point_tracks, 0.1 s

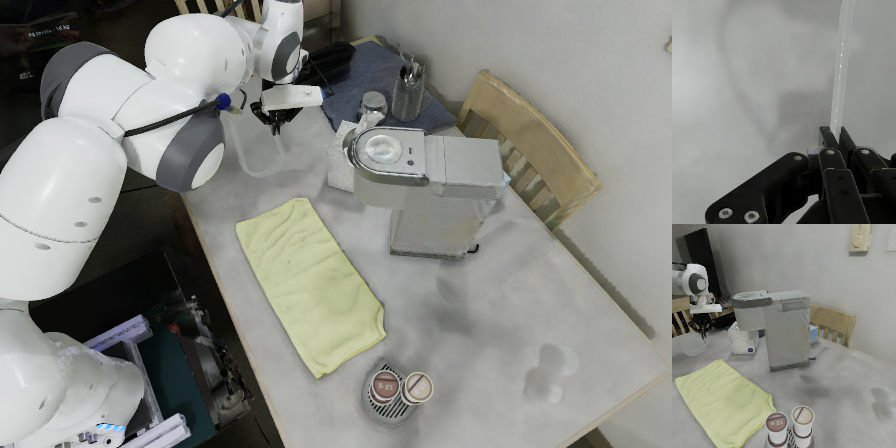R -156 -245 1110, -15 59 80, -93 18 -31, 7. Camera 888, 0 -52 -86
0: (277.8, 91.1, 1.015)
1: (280.8, 129.0, 1.114)
2: (270.7, 130.1, 1.106)

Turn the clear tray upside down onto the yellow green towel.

0: (273.9, 102.8, 0.971)
1: (281.0, 141.3, 1.070)
2: (272.9, 142.4, 1.066)
